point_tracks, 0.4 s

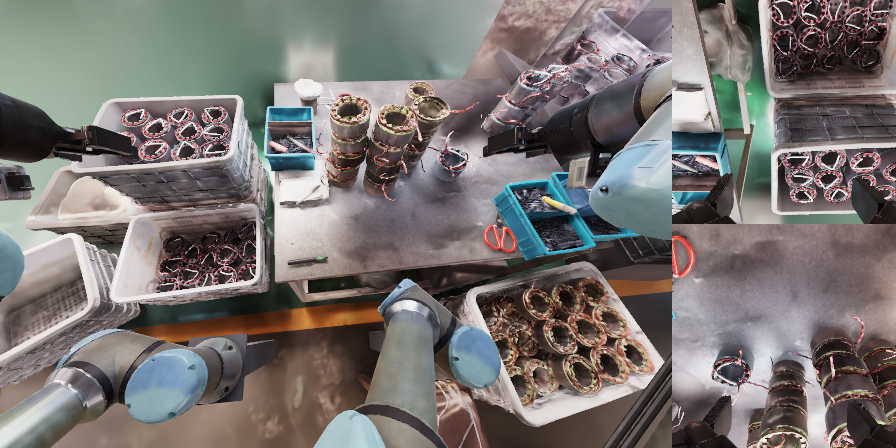R 342 -145 452, -5 -6 100, -100 2 -5, 87. L -405 -123 400, -10 -6 99, -99 7 -9, 88. Camera 1496, 5 -43 -90
0: (571.0, 131.4, 0.333)
1: (531.1, 152.0, 0.455)
2: (480.1, 152.2, 0.450)
10: (21.3, 131.8, 0.280)
11: (75.3, 156.2, 0.395)
12: (141.1, 153.9, 0.405)

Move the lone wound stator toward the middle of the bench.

0: (569.8, 118.5, 0.361)
1: (531.6, 143.4, 0.484)
2: (484.0, 146.1, 0.477)
